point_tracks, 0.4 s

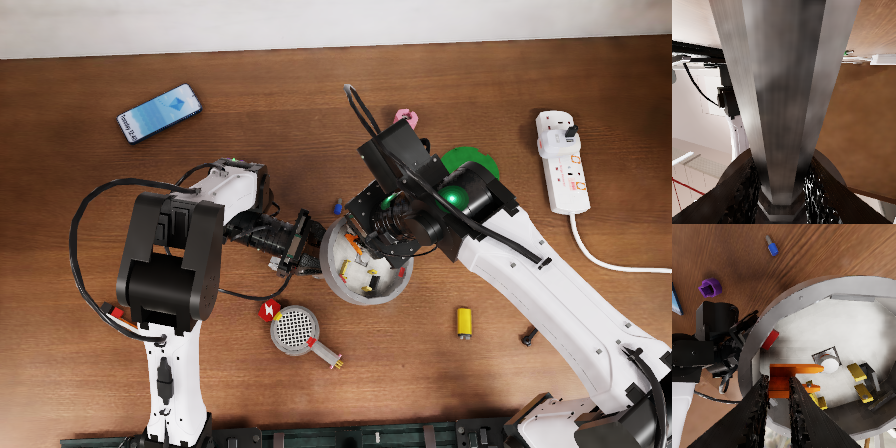R 31 11 735, -40 16 90, 60 79 13, 12. L 9 60 834, 93 36 2, 33 -88 33, 30. Camera 906, -1 -35 -94
0: (403.0, 217.2, 0.627)
1: (351.2, 223.0, 0.733)
2: (365.1, 241.3, 0.737)
10: (269.7, 234.7, 0.832)
11: (346.8, 247.8, 0.842)
12: (336.3, 276.8, 0.826)

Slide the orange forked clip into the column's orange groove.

0: (401.3, 218.0, 0.634)
1: (353.7, 228.1, 0.741)
2: (362.3, 239.3, 0.744)
10: (269.7, 234.7, 0.831)
11: (345.2, 251.9, 0.840)
12: (337.7, 272.5, 0.828)
